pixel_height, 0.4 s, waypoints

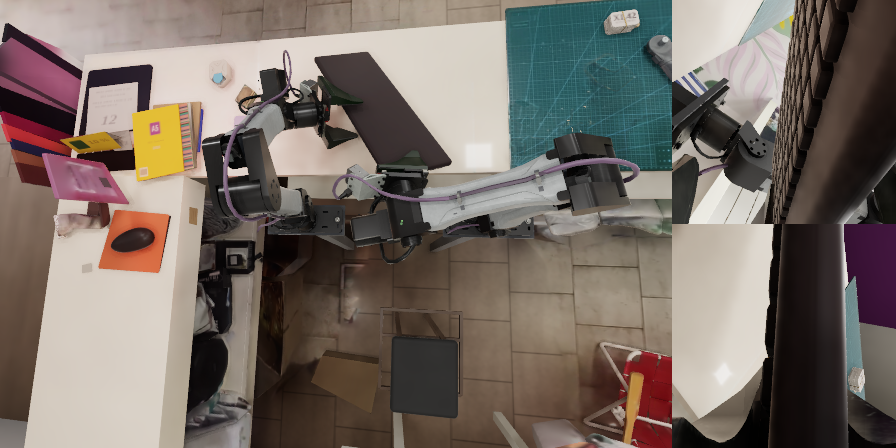R 47 706 231, -11 47 88, 23 -85 48, 21. L -78 753 356, 89 39 23, 22 -81 54, 87. Camera 856, -16 98 13, 99 16 0

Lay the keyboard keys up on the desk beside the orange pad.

R410159151500500500479 L355113102507498504499
